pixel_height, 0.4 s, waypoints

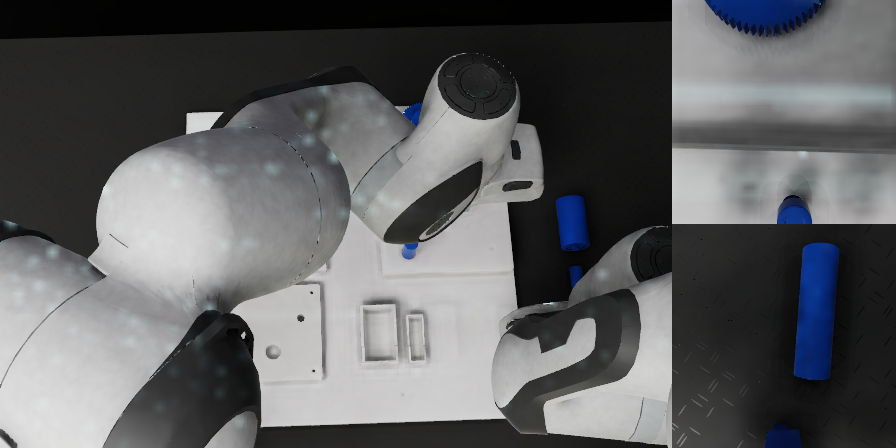R 274 978 205, 0 100 0, 99 0 12, 30. L 123 961 355, 1 100 -1, 100 -1 6, 31. Camera 1006, 0 95 33, 100 0 0

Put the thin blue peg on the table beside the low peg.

R582335028500500500499 L445203036502501501503
